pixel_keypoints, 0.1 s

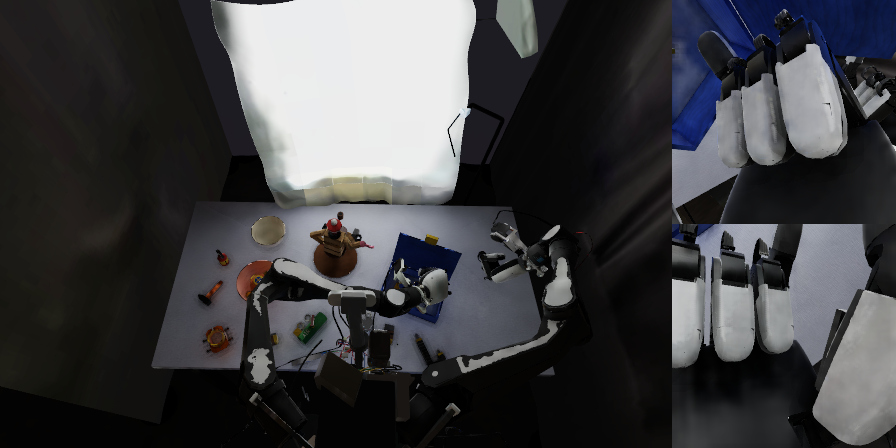R 463 66 1175, 1 -40 92, 41 -83 -37, 46, tips 33 109 76, 35 38 82, 22 77 10, 38 76 -3, 52 74 -17. L 257 194 1211, -2 42 91, 95 -27 14, 39, tips 32 -100 75, 33 -36 78, 21 -71 12, 36 -70 -1, 51 -70 -13. Camera 1200, -2 -53 -85

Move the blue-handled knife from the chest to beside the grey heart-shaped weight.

R667562500646544498656521501t500500500i500500500 L593578502591590502577597503t500499500i500501500
